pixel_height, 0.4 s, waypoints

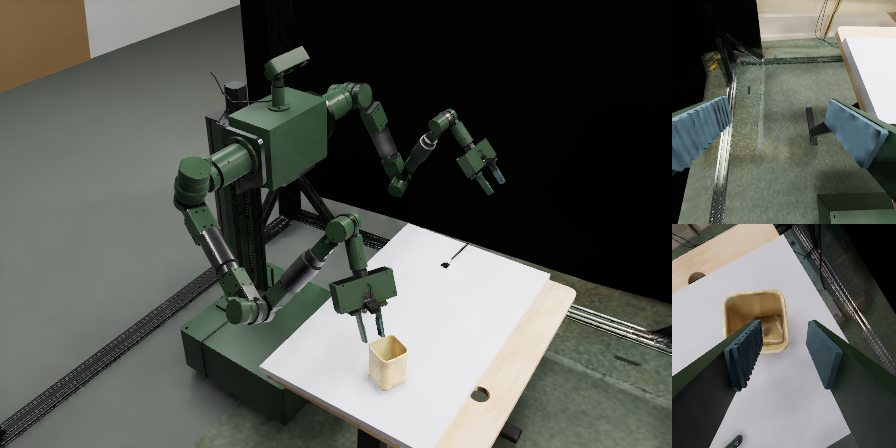R 89 1132 1177, 20 90 -40, -90 0 -44, 40. L 548 1166 1942, 56 71 -42, -60 0 -80, 86. Base. Head 0 49. Camera 1285, 0 56 83, 100 0 0

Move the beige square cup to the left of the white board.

R375356098500487500500 L495185119500500500500 B500500500 E500500
